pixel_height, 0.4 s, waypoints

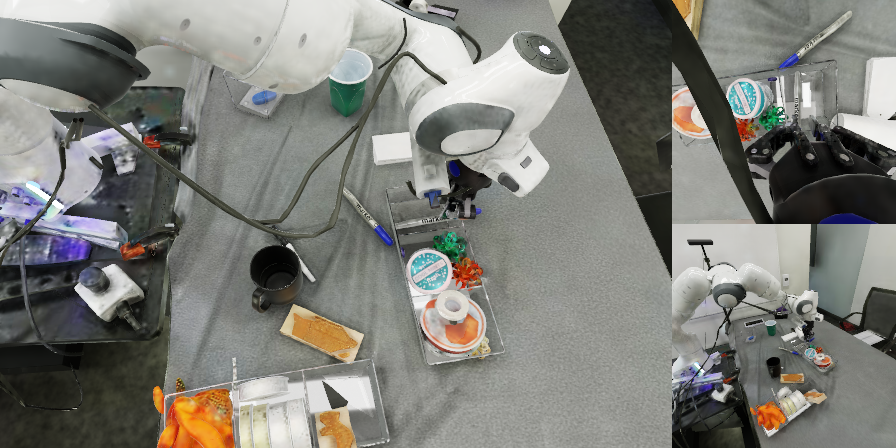R 206 673 381, -7 100 0, 1 1 100, 25. Camera 752, 1 89 46, 100 -1 0

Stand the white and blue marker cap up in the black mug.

R437218039500501502500
